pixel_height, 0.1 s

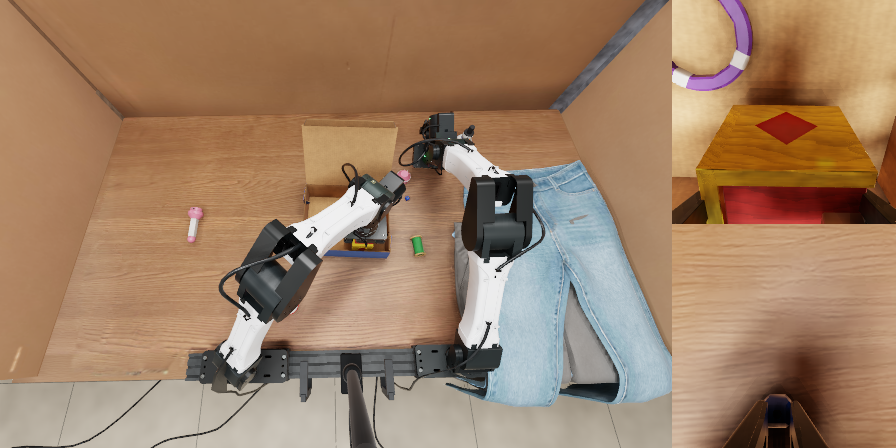R 261 809 534, 2 86 50, 100 0 -5, 10. L 60 769 260, 0 100 -1, 100 0 -3, 54. Camera 826, -1 93 36, 100 1 0

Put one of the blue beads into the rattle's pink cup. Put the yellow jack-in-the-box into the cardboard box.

R424158017500500500490 L361238050500501500489
